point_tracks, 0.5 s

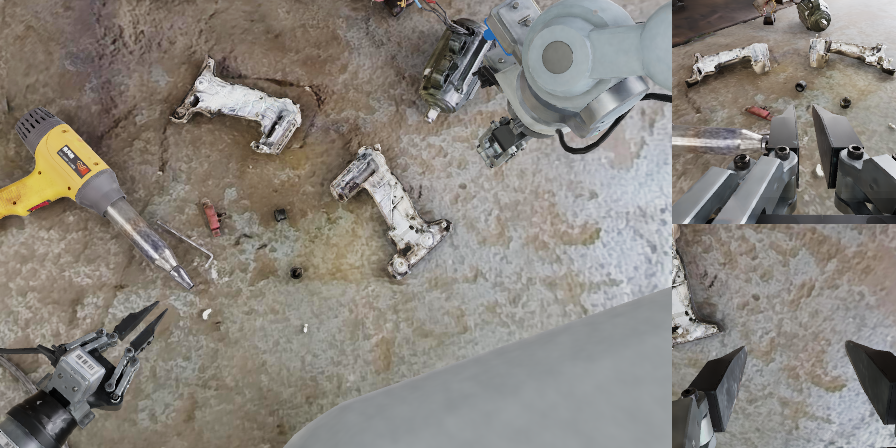R 206 -88 1085, 1 19 98, 86 -51 9, 66. L -202 99 1071, 62 -65 45, 76 64 -13, 12. Camera 1189, 0 -20 -98
0: (537.5, 115.0, 0.968)
1: (484.5, 166.2, 1.081)
2: (548.0, 128.2, 1.089)
10: (78.0, 389.3, 1.018)
11: (167.1, 321.1, 1.069)
12: (146.1, 302.6, 1.073)

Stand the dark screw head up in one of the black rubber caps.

0: (536.0, 114.7, 0.968)
1: (482.5, 166.0, 1.081)
2: (546.4, 127.7, 1.090)
10: (35.5, 401.9, 0.993)
11: (129.2, 331.8, 1.045)
12: (107.5, 312.4, 1.049)
